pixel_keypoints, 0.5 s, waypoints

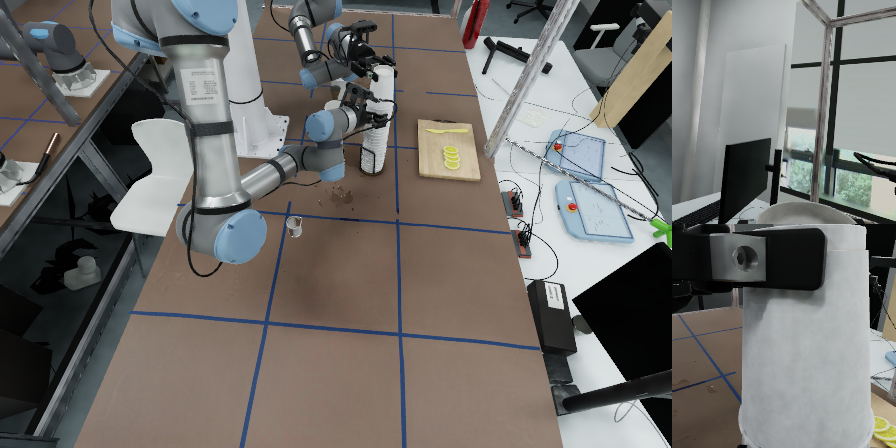R 133 -374 1143, 59 -37 72, 77 53 -36, 81. L 154 -454 1056, 50 70 -52, -87 34 -37, 70. Camera 1010, 2 -57 -82

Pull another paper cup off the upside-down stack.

R520340500527322502553343498 L528259508538288510559281506
